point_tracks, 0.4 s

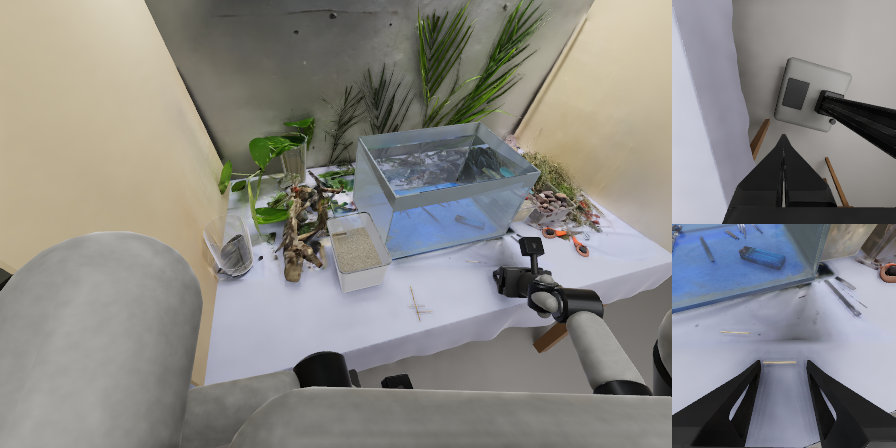R 444 133 784, 1 -6 100, 100 3 -1, 55. L 30 341 528, 19 64 74, 24 70 -67, 0. Base. Camera 663, 1 -70 -72
0: (537.4, 287.8, 0.664)
1: (492.4, 274.9, 0.784)
2: (521.5, 275.8, 0.784)
10: (341.4, 405.0, 0.439)
11: (354.8, 425.2, 0.521)
12: (351.7, 412.2, 0.535)
base: (0.000, 0.000, 0.000)

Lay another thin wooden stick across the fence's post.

0: (537.2, 287.5, 0.667)
1: (492.4, 274.4, 0.787)
2: (521.8, 275.3, 0.787)
10: (341.3, 405.1, 0.439)
11: (354.8, 425.1, 0.521)
12: (351.7, 412.2, 0.535)
